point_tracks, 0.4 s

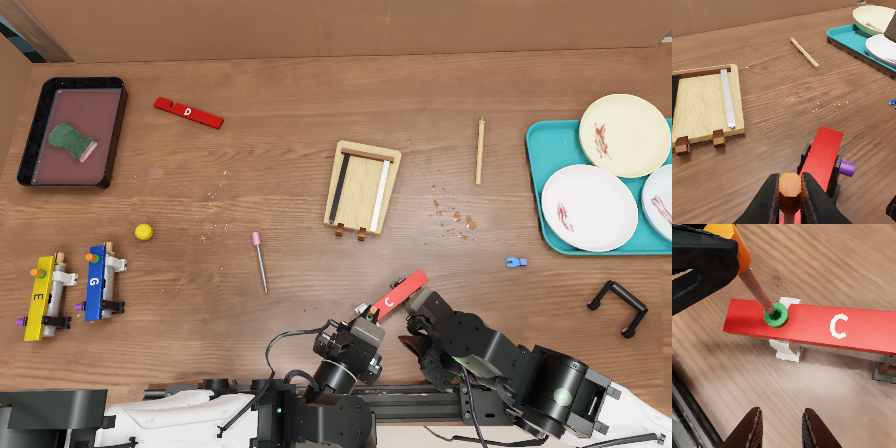R 119 182 666, -56 -1 83, 66 -61 44, 20. L 55 142 643, 49 -69 53, 87 46 -19, 11. Camera 795, -3 -32 -95
0: (471.0, 357.1, 0.567)
1: (402.1, 345.4, 0.658)
2: (416.5, 327.3, 0.675)
10: (333.4, 383.1, 0.580)
11: (379.8, 319.3, 0.640)
12: (362.4, 309.4, 0.646)

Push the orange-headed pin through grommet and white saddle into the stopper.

0: (471.0, 357.0, 0.567)
1: (402.4, 345.1, 0.658)
2: (416.4, 327.5, 0.675)
10: (334.1, 382.6, 0.586)
11: (376.9, 317.6, 0.647)
12: (365.8, 311.2, 0.651)
